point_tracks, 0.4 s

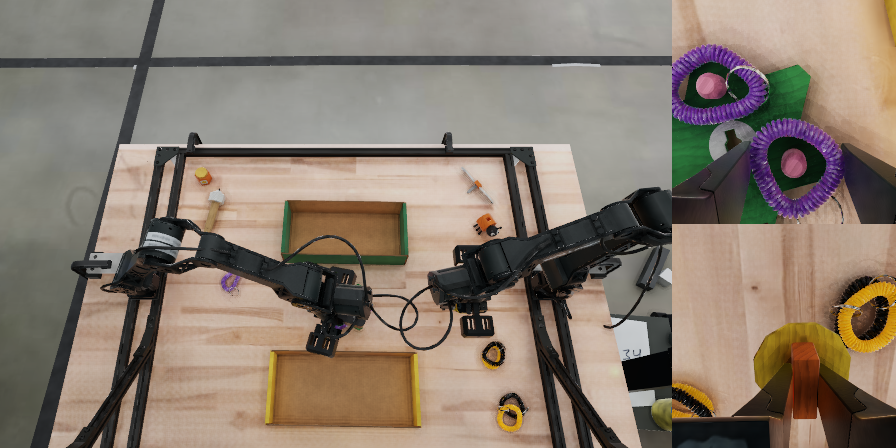R 277 163 982, 0 40 91, 1 -91 40, 12. L 10 215 1024, 28 43 86, -28 89 -36, 48. Camera 1047, -1 -41 -91
0: (480.2, 283.7, 0.872)
1: (465.0, 306.7, 0.975)
2: (463.5, 292.3, 0.988)
10: (324.5, 304.3, 0.922)
11: (336.4, 334.1, 1.012)
12: (344.7, 305.0, 1.037)

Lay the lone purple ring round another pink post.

0: (480.1, 283.6, 0.872)
1: (464.8, 304.0, 0.978)
2: (463.8, 294.9, 0.986)
10: (324.5, 304.6, 0.927)
11: (335.6, 337.8, 1.014)
12: (345.7, 302.4, 1.044)
